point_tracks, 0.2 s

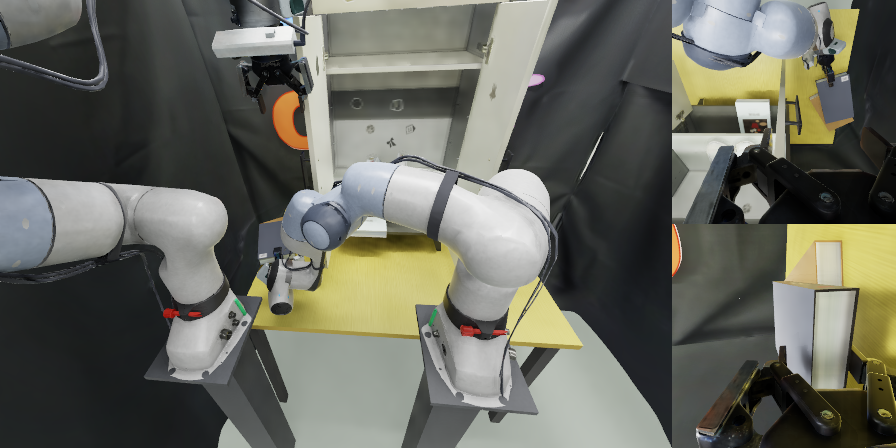R -245 135 1185, -19 -42 89, 9 89 44, 62. L -119 -254 614, 9 64 76, -99 -1 12, 88. Camera 862, -6 -80 -59
0: (280.3, 270.4, 1.079)
1: (278.3, 246.8, 1.168)
2: (281.7, 262.6, 1.203)
10: (269.2, 52.9, 0.523)
11: (260.8, 113.1, 0.621)
12: (306.9, 111.3, 0.608)

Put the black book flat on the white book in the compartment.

0: (279.5, 269.4, 1.090)
1: (278.3, 246.2, 1.180)
2: (281.6, 261.9, 1.215)
10: (269.2, 52.9, 0.523)
11: (260.9, 113.2, 0.621)
12: (306.9, 111.3, 0.608)
